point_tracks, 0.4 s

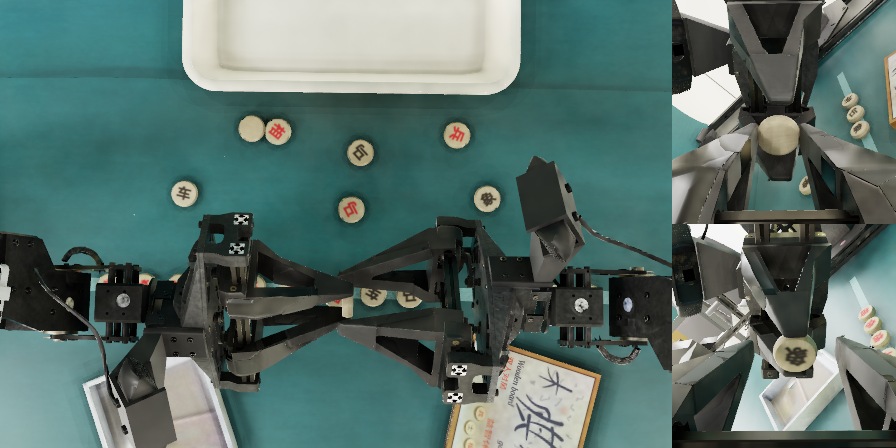R 18 58 719, -100 -2 1, 3 -67 74, 44. L 0 62 718, 100 2 -2, 0 74 67, 21. Camera 863, -1 -5 -100
0: (518.3, 304.8, 0.717)
1: (358.9, 333.1, 0.695)
2: (359.5, 271.0, 0.743)
10: (177.7, 302.3, 0.720)
11: (336.1, 323.9, 0.732)
12: (336.2, 286.3, 0.704)

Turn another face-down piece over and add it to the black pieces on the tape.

0: (518.2, 304.9, 0.718)
1: (358.9, 316.0, 0.709)
2: (359.4, 286.6, 0.732)
10: (177.7, 302.0, 0.720)
11: (336.1, 318.6, 0.728)
12: (336.2, 291.1, 0.708)
